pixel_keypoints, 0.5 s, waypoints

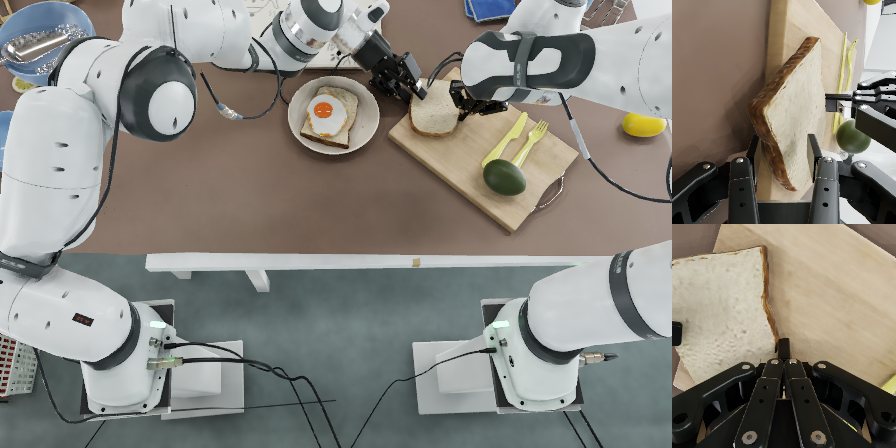R 272 -233 1019, -19 30 93, 95 28 10, 0. L 172 -276 1038, 73 61 32, 44 -6 -90, 42. Camera 901, 2 -36 -93

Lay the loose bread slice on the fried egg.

R648284505615330504627337504 L540252500587305500571317500
